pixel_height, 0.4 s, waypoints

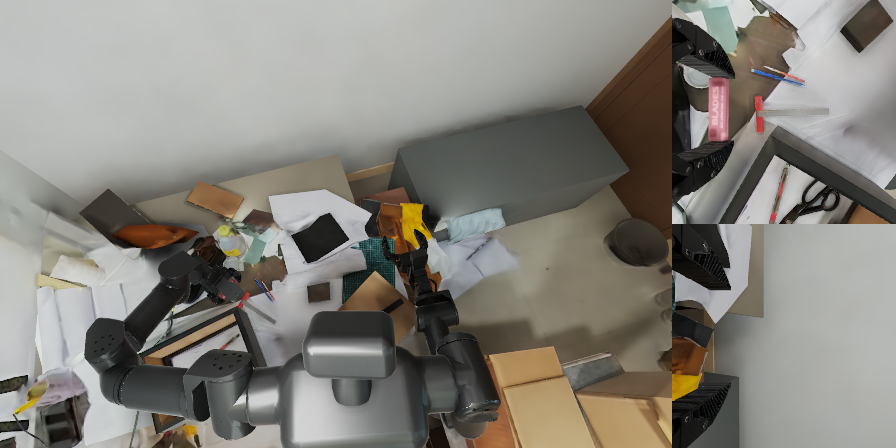R 220 1148 478, -21 24 95, 97 -3 22, 105. L -402 1234 284, 7 100 -4, -56 1 -83, 78. Camera 1394, -1 91 41, 100 1 0

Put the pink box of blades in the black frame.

L213323190496490496485
